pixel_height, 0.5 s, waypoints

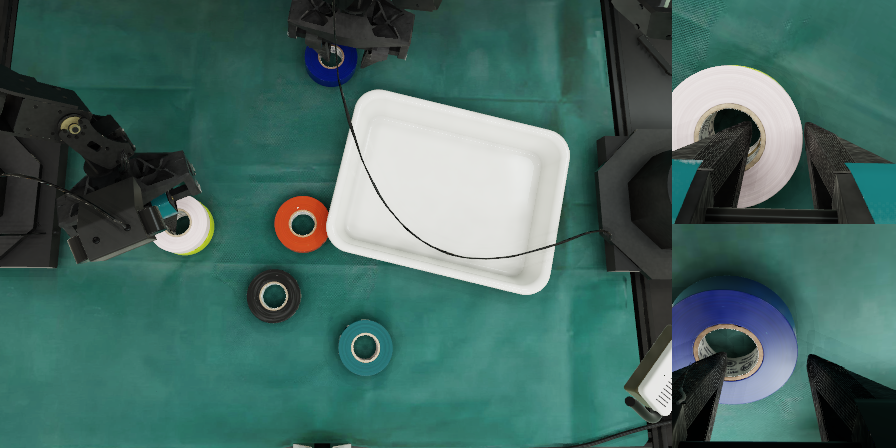R 35 648 341, -2 100 0, 98 2 -18, 43. L -205 637 93, 17 90 -41, -92 -1 -39, 27. Camera 676, 3 99 16, 100 -3 0

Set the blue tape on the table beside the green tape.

R347063014499499498501 L161232039500501500510
